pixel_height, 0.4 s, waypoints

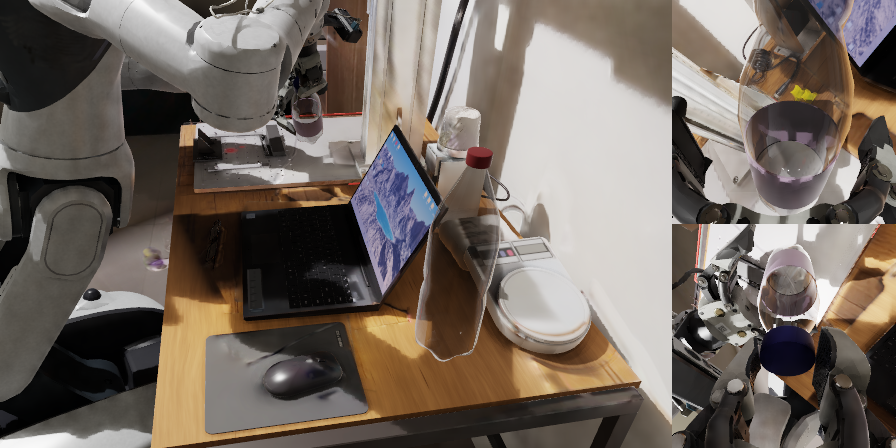R -49 369 1095, 4 82 57, 53 47 -71, 43. L -35 447 1146, 88 25 -41, -47 52 -71, 120. Camera 624, 2 54 84, 100 -3 0

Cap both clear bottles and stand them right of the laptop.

R306083255500500500489 L311110179500501500501
